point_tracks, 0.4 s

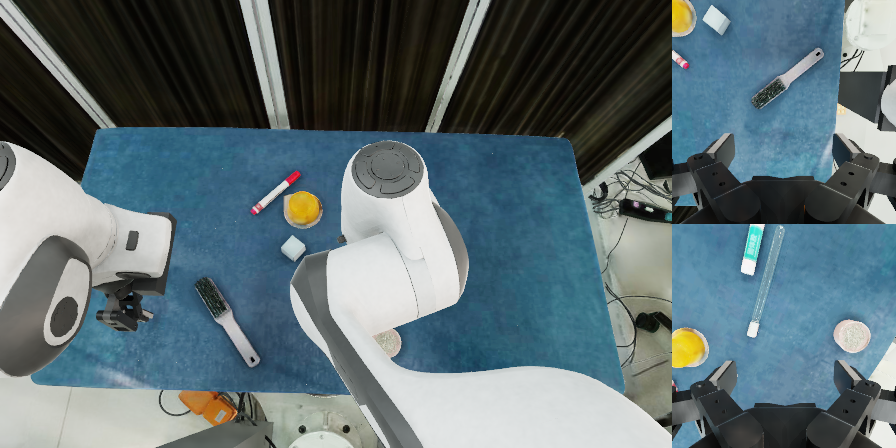R 53 56 717, 1 34 94, 43 85 -31, 85. L -266 85 613, 1 37 93, -2 93 -37, 85. Camera 907, 0 -35 -94
0: (372.4, 235.4, 0.604)
1: (353.7, 230.9, 0.733)
2: (382.1, 285.5, 0.701)
10: (108.6, 258.3, 0.502)
11: (143.7, 319.8, 0.594)
12: (157.1, 248.1, 0.633)

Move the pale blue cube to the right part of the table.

0: (336.7, 223.5, 0.652)
1: (320.9, 224.2, 0.780)
2: (353.7, 270.6, 0.750)
